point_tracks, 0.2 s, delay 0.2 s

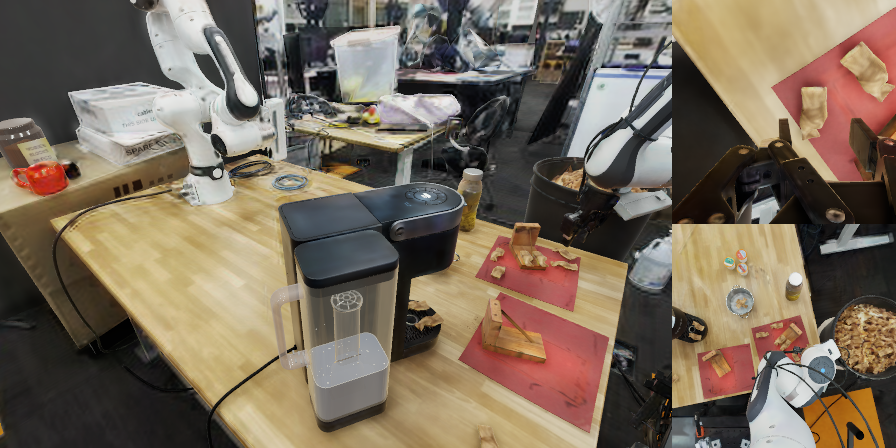R 618 41 866, -1 79 62, -94 21 -28, 49. Camera 542, -2 -87 -50
0: (596.2, 201.7, 0.792)
1: (583.1, 236.9, 0.875)
2: (563.8, 242.9, 0.856)

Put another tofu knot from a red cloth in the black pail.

0: (589.7, 212.8, 0.809)
1: (577.5, 246.4, 0.892)
2: (558.4, 252.4, 0.873)
